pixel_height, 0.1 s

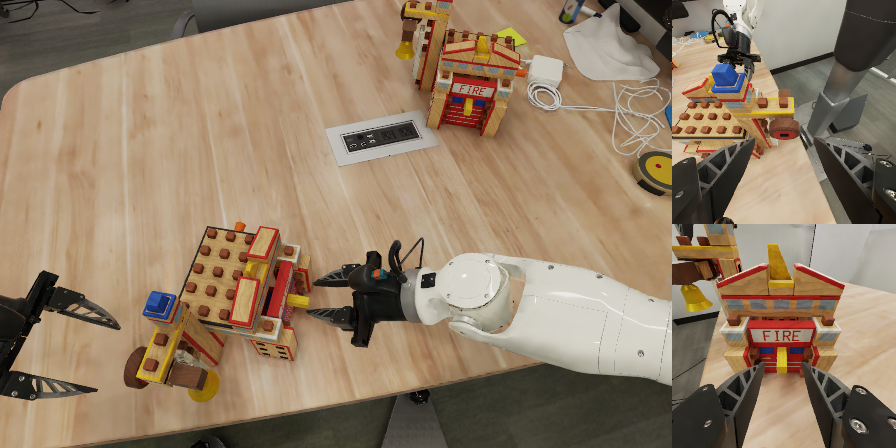R -24 641 240, -85 50 16, 19 0 98, 42. L -296 527 126, 70 70 -11, -18 3 -98, 71. Camera 744, 0 86 51, 100 0 0

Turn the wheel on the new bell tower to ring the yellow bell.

R321300103500500500501 L104358209501500499501
